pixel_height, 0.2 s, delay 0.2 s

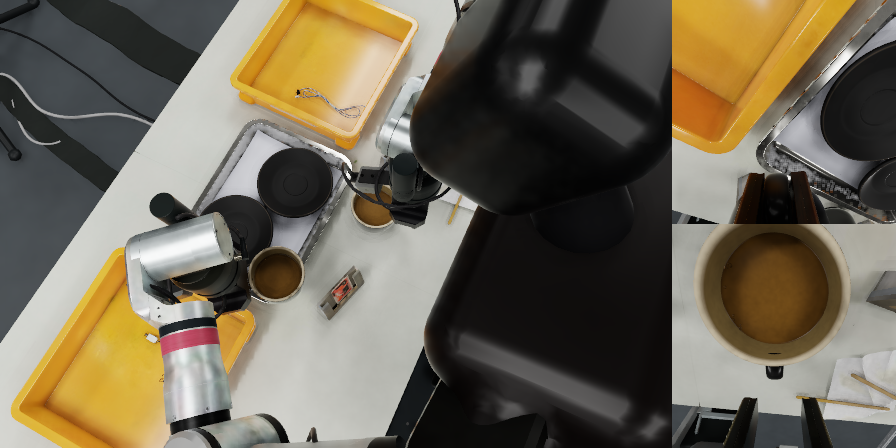R 145 863 320, 10 99 -3, 31 -1 95, 31. L -169 843 170, 13 99 2, -18 1 98, 18. Camera 959, 0 95 31, 100 0 0

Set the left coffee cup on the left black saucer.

R411208096500500500501 L218263117501439500482
